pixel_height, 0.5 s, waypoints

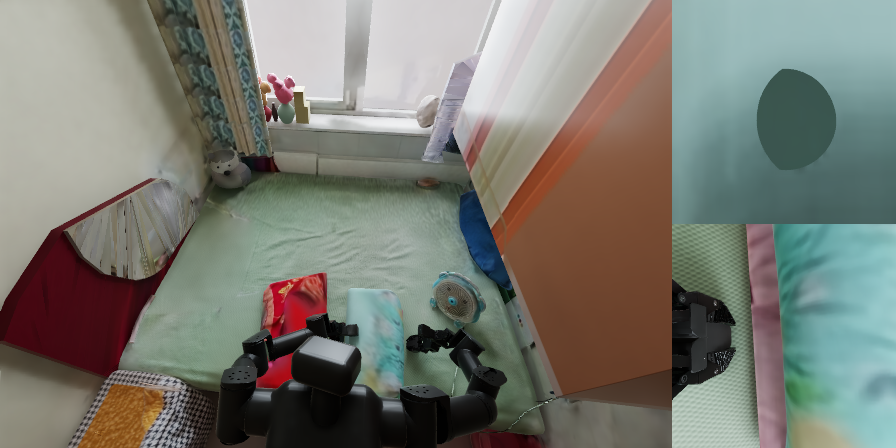R 382 1401 416, -56 82 13, 23 0 97, 0. L 83 1428 425, 44 90 -3, -6 0 -100, 82. Camera 1429, 1 76 65, 100 -1 0

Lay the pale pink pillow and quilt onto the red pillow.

R408344026501500502500 L349344000500500498500
